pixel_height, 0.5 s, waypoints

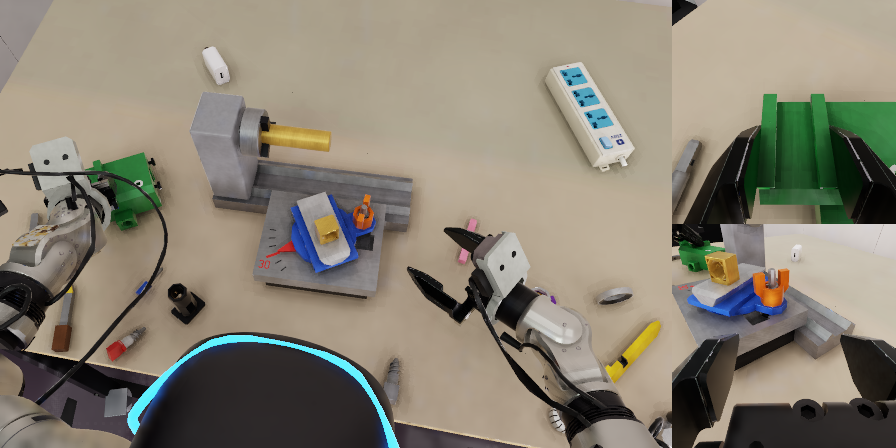R 120 618 281, -72 22 66, 68 1 73, 70. L -343 651 402, -30 57 76, 93 2 36, 44. Camera 710, 0 89 46, 100 0 0

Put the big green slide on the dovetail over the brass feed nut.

R434253092500500499501 L077170091501499500456
